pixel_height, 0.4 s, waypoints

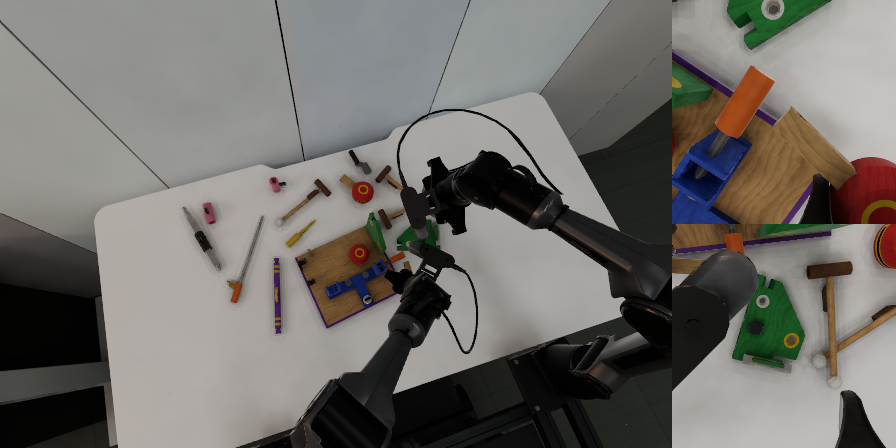R 196 683 268, -10 97 24, -33 -26 91, 41. L 183 837 118, 13 97 21, 88 -1 -47, 41. Camera 916, 0 95 31, 100 0 0

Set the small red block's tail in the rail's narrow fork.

R432201233500500500501 L401285085501487500459
